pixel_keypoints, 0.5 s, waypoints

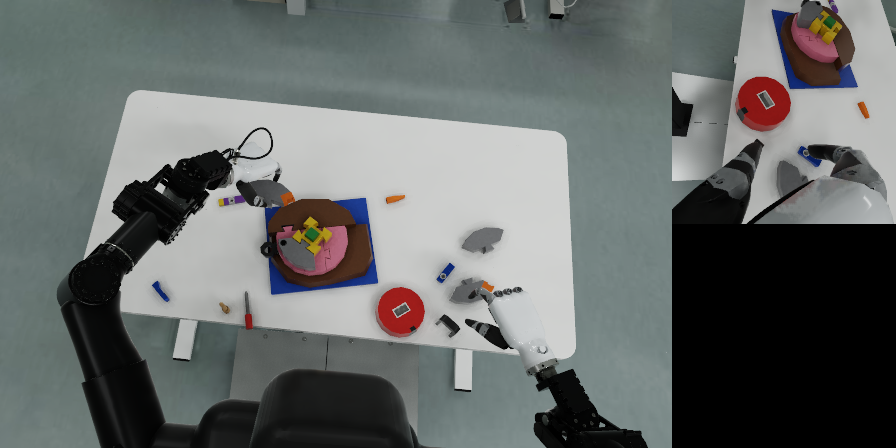R 260 165 1058, -63 -6 77, 10 -100 1, 38, tips 15 123 189, 17 179 205, -4 127 155, -24 136 149, -45 144 144. L -150 -69 1170, 33 54 77, 37 -83 42, 53, tips 5 96 201, 4 182 215, 23 124 157, 41 135 149, 59 146 140. Camera 1223, 2 -34 -94

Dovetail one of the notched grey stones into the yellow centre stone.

R689645500632651500635602500t500500500 L461411510482464498473477514i500500500
